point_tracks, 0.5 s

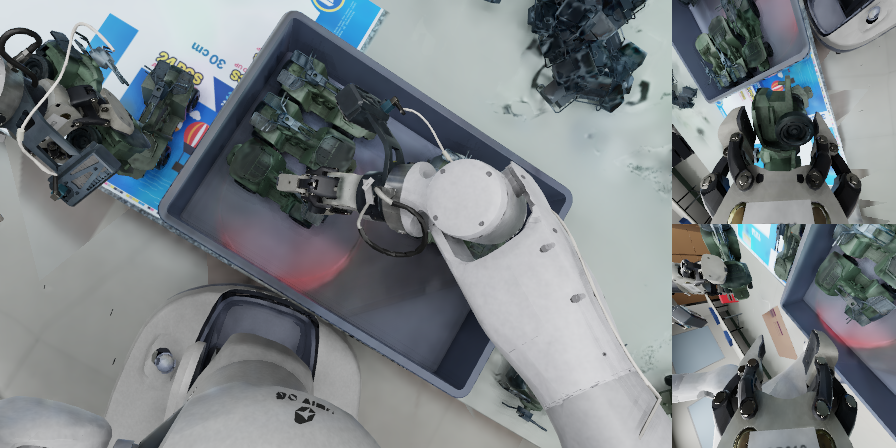R -50 -48 680, -80 -13 59, 58 11 81, 55. L -299 -107 678, 33 17 93, -79 59 17, 81. Camera 956, 14 -6 -99
0: (375.6, 196.0, 0.609)
1: (277.5, 181.9, 0.649)
2: (314.6, 191.6, 0.710)
10: (21.2, 104.9, 0.567)
11: (75.6, 164.5, 0.687)
12: (131.9, 115.6, 0.670)

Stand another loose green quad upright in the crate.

0: (375.6, 195.8, 0.609)
1: (277.3, 181.8, 0.649)
2: (314.9, 191.5, 0.710)
10: (70.7, 136.7, 0.560)
11: (134.7, 180.4, 0.676)
12: (171.9, 162.3, 0.655)
